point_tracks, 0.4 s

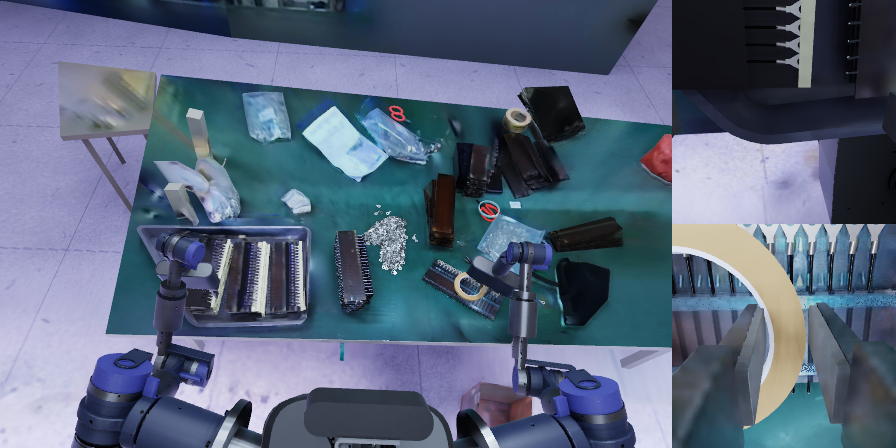R 506 228 1408, 4 49 87, 83 47 -30, 19. L -421 216 1275, 0 55 84, 100 5 -3, 90. Camera 1339, 2 -56 -83
0: (493.6, 277.5, 1.303)
1: (478.1, 287.5, 1.413)
2: (488.8, 293.4, 1.402)
10: (189.2, 276.3, 1.175)
11: (218.2, 294.4, 1.273)
12: (183.4, 292.4, 1.277)

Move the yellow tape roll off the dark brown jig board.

0: (506.8, 285.6, 1.299)
1: (490.3, 295.7, 1.409)
2: (499.8, 301.0, 1.399)
